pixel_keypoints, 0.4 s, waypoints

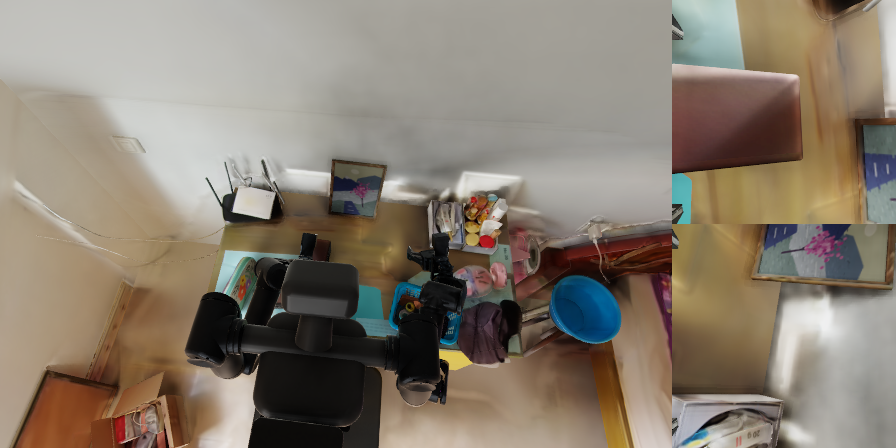R 318 78 1409, -15 -46 88, 99 -11 11, 107. L -92 149 1396, 9 -4 100, 98 18 -8, 107. Camera 1446, 2 -46 -89

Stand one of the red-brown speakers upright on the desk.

L472563556494560552462551551
